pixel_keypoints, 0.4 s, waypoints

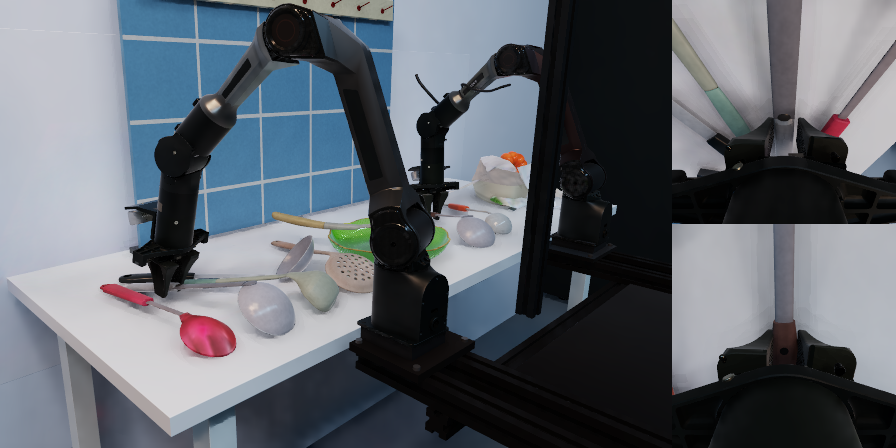R 239 -23 1362, 3 98 18, -93 9 -34, 18. L -268 98 876, -20 92 35, -47 22 -86, 24. Camera 358, 1 -96 -27

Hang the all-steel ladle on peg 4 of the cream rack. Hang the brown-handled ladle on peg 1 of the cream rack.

R596400495599472493593472497 L340471496329578508338573484
